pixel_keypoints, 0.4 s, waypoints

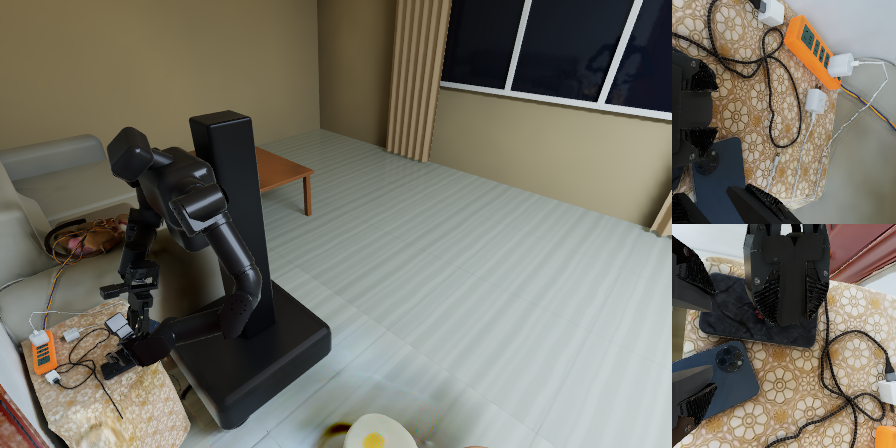R -723 401 1288, -20 97 16, -76 -26 60, 50. L -754 439 1220, -72 27 64, 49 -45 75, 0. Camera 1065, 0 -86 -52

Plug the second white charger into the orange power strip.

R299607535288660512280645517 L310661547294677526292685525
